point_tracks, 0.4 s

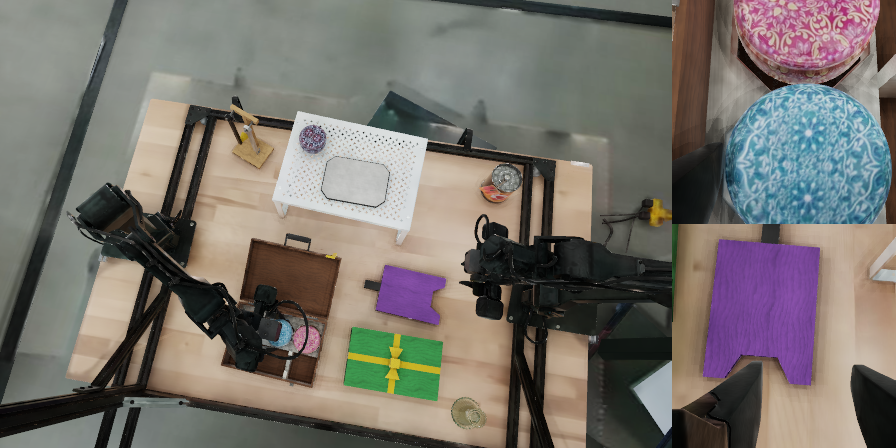R 268 102 937, -46 17 87, 17 -95 27, 34. L -140 255 1071, 52 36 77, -23 93 -28, 67. Camera 1147, 0 -27 -96
0: (512.9, 268.7, 0.832)
1: (465.2, 286.3, 0.930)
2: (467.5, 260.8, 0.944)
10: (241.3, 323.1, 0.978)
11: (271.3, 351.5, 1.059)
12: (281.0, 314.6, 1.083)

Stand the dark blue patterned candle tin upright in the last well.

0: (512.9, 268.7, 0.832)
1: (465.2, 286.4, 0.930)
2: (467.5, 260.8, 0.944)
10: (238.4, 303.0, 0.924)
11: (269.2, 336.6, 1.005)
12: (280.5, 292.4, 1.032)
